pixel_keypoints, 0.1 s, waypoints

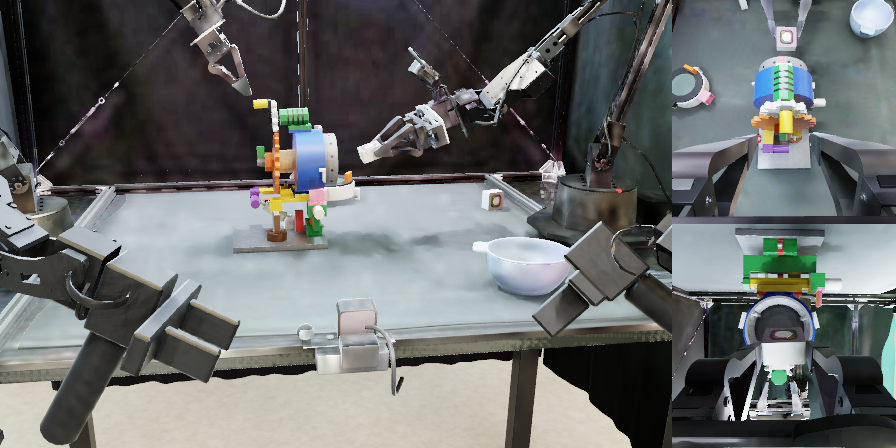R 79 -132 1114, -93 36 -3, 15 31 -94, 36. L -148 -221 1059, 58 75 31, 13 29 -95, 44. Camera 369, 0 -95 -30

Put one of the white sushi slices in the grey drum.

R600352505534385490536388520 L362205500410301498410295502
